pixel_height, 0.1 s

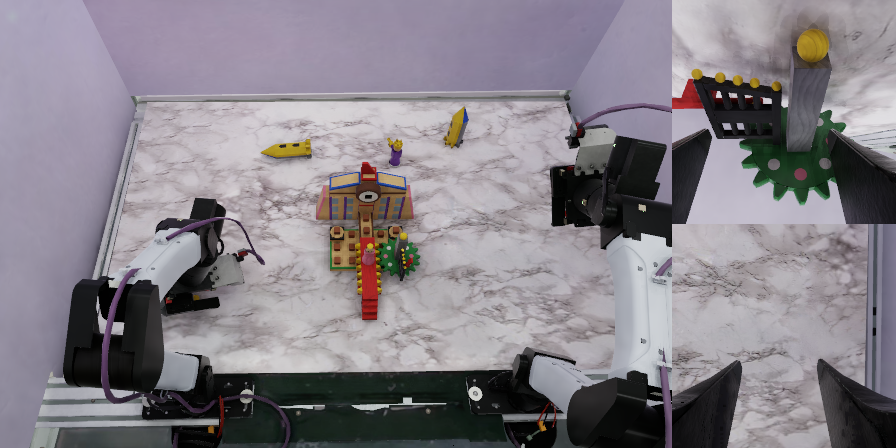R 422 720 451, 11 70 70, 98 -17 2, 56. L -341 896 360, -43 90 3, 28 17 -95, 85. Camera 944, 0 87 50, 100 0 0

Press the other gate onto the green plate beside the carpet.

R572206224500500500501 L163289042501501501501
